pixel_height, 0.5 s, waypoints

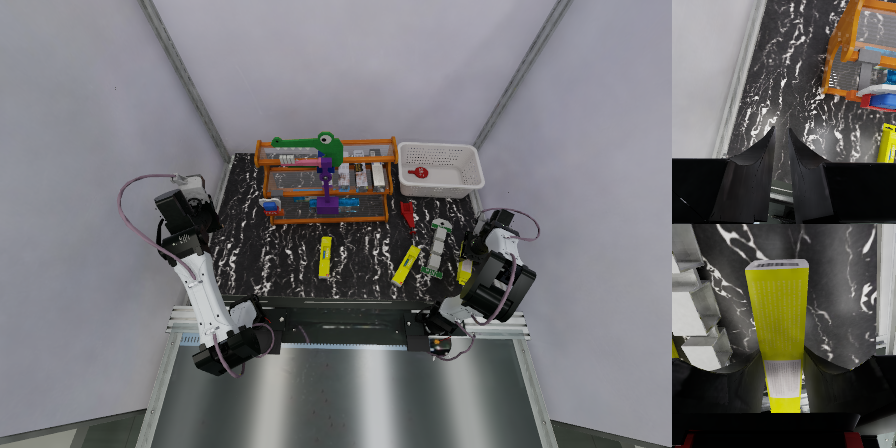R 467 912 357, 8 97 22, 94 0 -34, 37. L -374 678 409, -16 57 81, 98 0 20, 14. Camera 975, -1 87 49, 100 1 0

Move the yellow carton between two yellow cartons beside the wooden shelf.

R450254114500450499489 L214216297500500500499
